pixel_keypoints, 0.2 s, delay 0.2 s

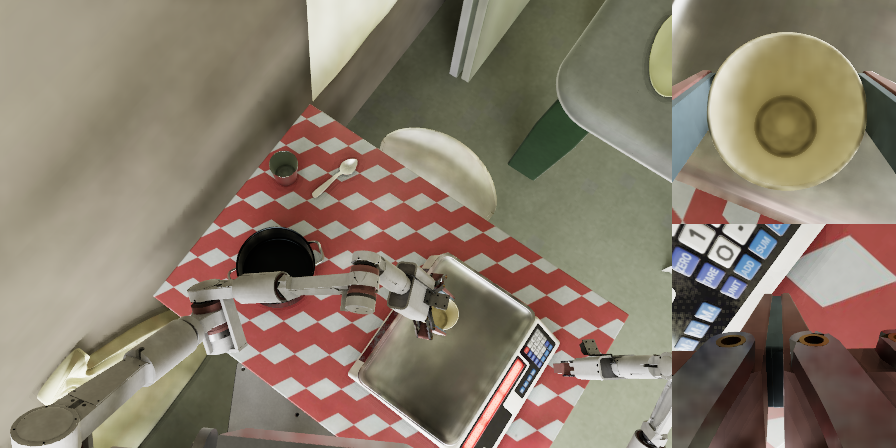R 481 309 1309, -23 23 94, 97 1 24, 0. L 216 181 1215, 53 39 75, -27 92 -28, 65. Camera 1406, 0 -29 -96

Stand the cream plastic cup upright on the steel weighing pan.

R753709505714710505723709505 L581609506601671504613601507
